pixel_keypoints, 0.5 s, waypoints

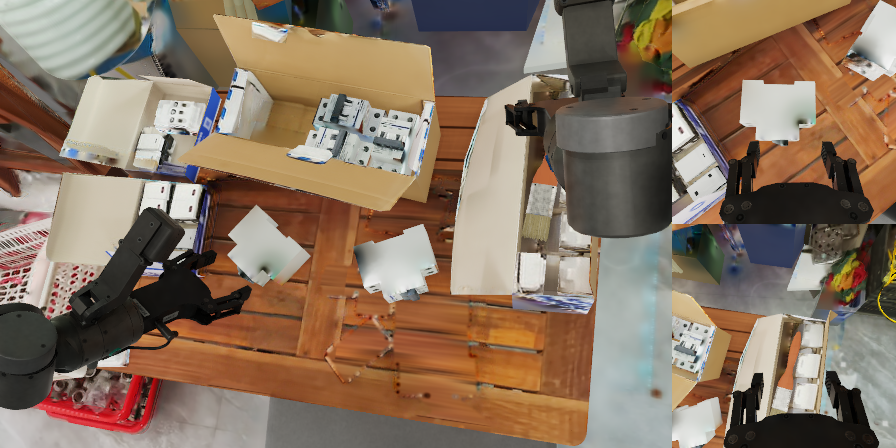R 212 -112 642, 19 -31 93, 97 -9 -23, 61. L -137 64 836, 62 -25 74, 70 61 -38, 61. Camera 839, -25 -29 -92

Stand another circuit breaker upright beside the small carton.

R741357500681330499765314501 L318623538416595529377538525
